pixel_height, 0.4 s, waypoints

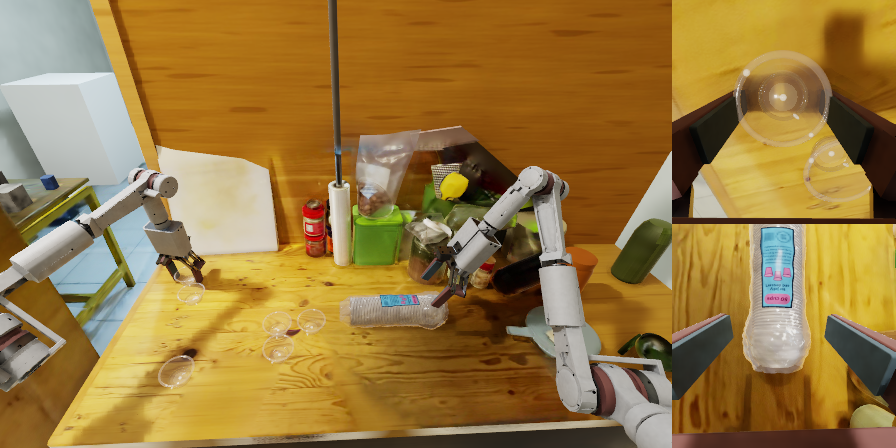R 216 534 528, -46 89 -2, -4 -1 100, 77. L -404 611 651, 3 99 10, 98 0 -21, 63. Base. Camera 623, 0 55 83, 100 0 0

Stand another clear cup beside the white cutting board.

R429292089500500500502 L188278015500500500514 B500500500
